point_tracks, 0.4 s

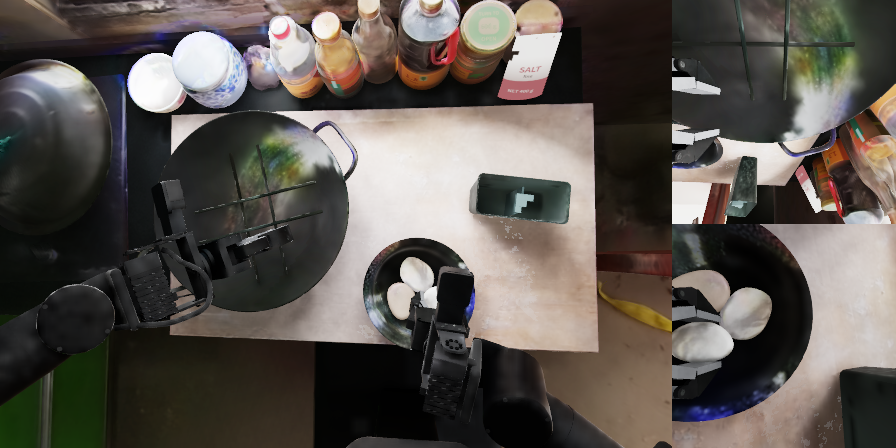R 172 139 798, 13 -30 94, 99 14 -9, 39. L -95 21 730, 73 -29 63, 61 -15 -78, 35. Camera 871, -14 -5 -99
0: (439.5, 339.6, 0.685)
1: (417.0, 300.2, 0.801)
2: (450.7, 305.4, 0.795)
10: (209.8, 262.1, 0.655)
11: (285.7, 234.6, 0.708)
12: (268.4, 239.1, 0.751)

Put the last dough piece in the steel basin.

0: (439.2, 338.7, 0.695)
1: (415.0, 299.6, 0.811)
2: (452.7, 305.6, 0.805)
10: (209.8, 262.1, 0.654)
11: (285.8, 234.6, 0.708)
12: (268.3, 239.0, 0.751)
